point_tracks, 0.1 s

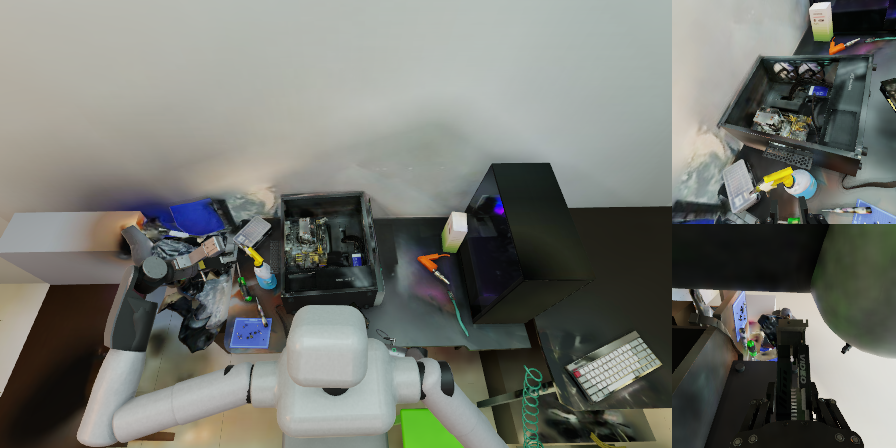R 20 403 1174, -97 -21 10, 2 -51 -86, 36. L -329 107 1087, 51 -7 86, 44 88 -19, 23. Camera 1346, 0 -53 -85
0: (377.0, 352.2, 1.163)
1: (341.7, 345.3, 1.199)
2: (342.2, 341.8, 1.150)
10: (198.0, 264.9, 0.984)
11: (233.3, 264.6, 1.083)
12: (228.0, 252.2, 1.091)

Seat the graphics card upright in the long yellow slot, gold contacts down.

0: (385.3, 342.5, 1.130)
1: (348.7, 335.4, 1.145)
2: (349.2, 334.3, 1.127)
10: (198.1, 264.8, 0.984)
11: (233.3, 264.6, 1.083)
12: (228.0, 252.1, 1.091)
